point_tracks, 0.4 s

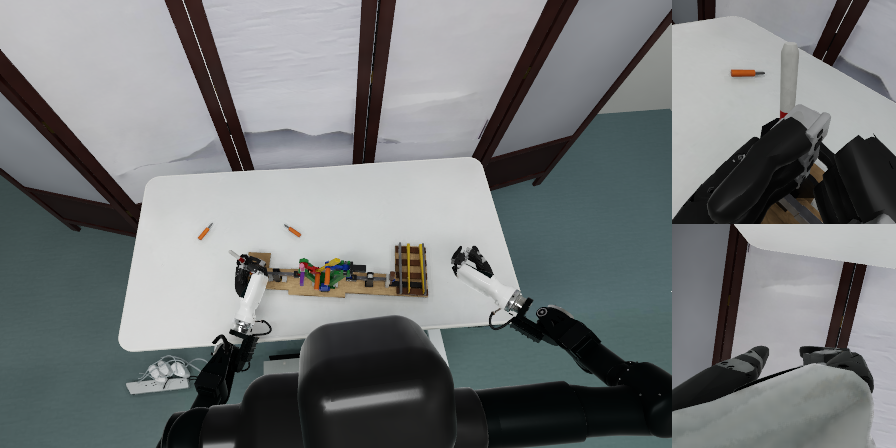R 334 61 1013, 12 -70 70, -98 3 20, 25, tips -18 140 185, -14 180 189, -25 143 149, -46 148 144, -68 151 138. L -260 113 1134, -41 -52 75, 79 -62 -1, 39, tips 44 113 190, 44 189 193, 49 130 149, 69 135 140, 89 138 130. Camera 1143, 0 -47 -88
0: (473.0, 286.1, 0.929)
1: (476.5, 247.7, 1.009)
2: (458.1, 248.0, 1.018)
3: (-0.018, 0.140, 0.185)
4: (-0.014, 0.180, 0.189)
5: (-0.025, 0.143, 0.149)
6: (-0.046, 0.148, 0.144)
7: (-0.068, 0.151, 0.138)
10: (255.5, 290.9, 1.045)
11: (252.9, 257.1, 1.134)
12: (236.5, 270.0, 1.135)
13: (0.044, 0.113, 0.190)
14: (0.044, 0.189, 0.193)
15: (0.049, 0.130, 0.149)
16: (0.069, 0.135, 0.140)
17: (0.089, 0.138, 0.130)

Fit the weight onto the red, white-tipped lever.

0: (473.0, 286.0, 0.929)
1: (477.1, 247.7, 1.009)
2: (457.6, 248.0, 1.018)
10: (255.6, 290.8, 1.045)
11: (255.2, 255.6, 1.134)
12: (235.0, 271.6, 1.135)
13: (0.044, 0.112, 0.190)
14: (0.043, 0.193, 0.192)
